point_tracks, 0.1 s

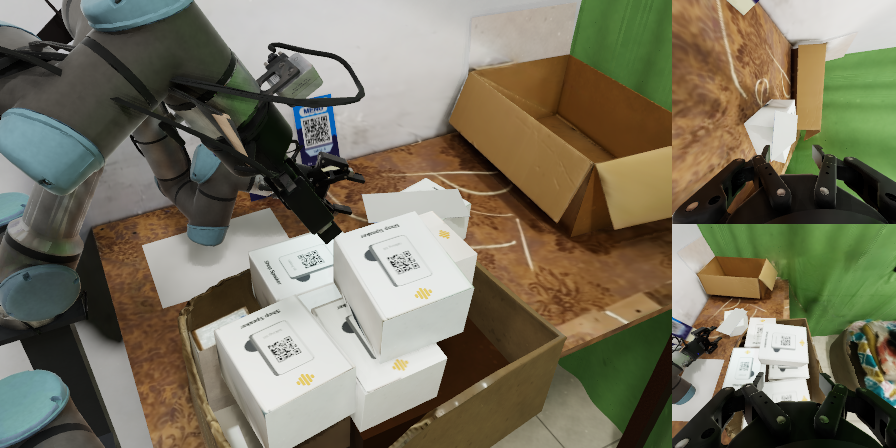R -23 -10 697, 45 56 70, 44 54 -72, 87. L 38 -58 1238, 92 18 35, 34 -82 -46, 70. Camera 854, 0 -79 -61
0: (258.6, 146.7, 0.613)
1: (296.8, 191.1, 0.735)
2: (336.7, 241.6, 0.659)
10: (298.7, 183.1, 1.196)
11: (362.8, 175.9, 1.218)
12: (347.2, 213.6, 1.259)

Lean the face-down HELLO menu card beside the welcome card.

10: (296.3, 189.9, 1.189)
11: (361.8, 182.9, 1.201)
12: (346.6, 219.1, 1.250)
